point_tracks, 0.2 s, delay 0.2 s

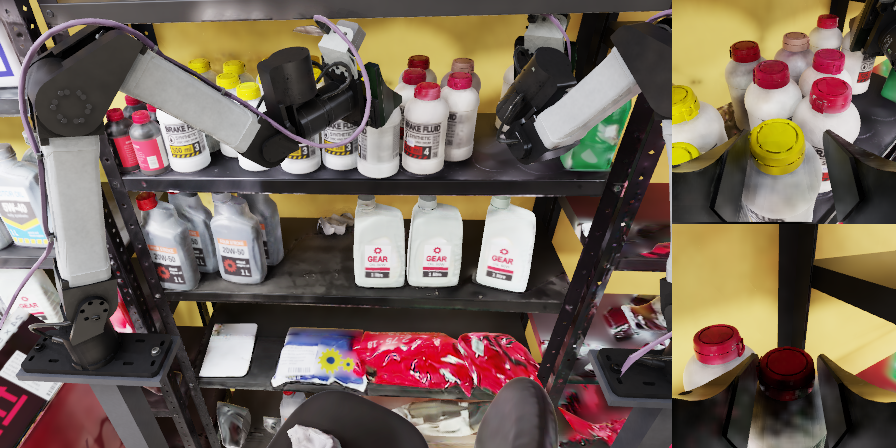R 402 -290 866, 57 -71 42, 79 31 -53, 48. L 77 -222 802, 70 -55 45, 70 41 -59, 60. Camera 450, -4 -80 -59
0: (529.5, 104.7, 0.815)
1: (536.7, 63.0, 0.884)
2: (574.9, 68.0, 0.848)
10: (331.2, 125.1, 0.747)
11: (399.7, 99.0, 0.778)
12: (364.0, 87.4, 0.825)

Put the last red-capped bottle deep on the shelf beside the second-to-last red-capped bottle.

0: (535.9, 98.6, 0.835)
1: (553.4, 60.1, 0.896)
2: (580.6, 64.2, 0.866)
10: (331.2, 125.1, 0.747)
11: (399.6, 98.9, 0.778)
12: (364.1, 87.4, 0.825)
